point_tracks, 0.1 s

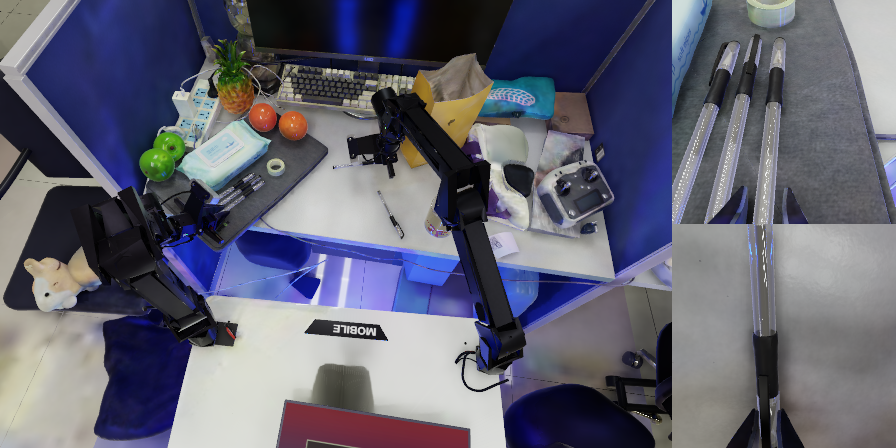R 120 -177 1091, -13 28 95, -16 -95 26, 9. L -281 -33 987, 59 -32 74, 73 60 -32, 17. Camera 894, 1 -47 -88
0: (391.1, 138.1, 0.977)
1: (380.7, 164.2, 1.087)
2: (378.8, 154.7, 1.094)
10: (180.0, 226.2, 0.898)
11: (227.5, 215.2, 0.981)
12: (217.9, 206.3, 0.993)

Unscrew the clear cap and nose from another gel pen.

0: (390.8, 139.5, 0.980)
1: (380.2, 164.0, 1.091)
2: (378.8, 157.3, 1.096)
10: (180.0, 226.5, 0.898)
11: (228.3, 216.1, 0.980)
12: (217.2, 205.8, 0.994)
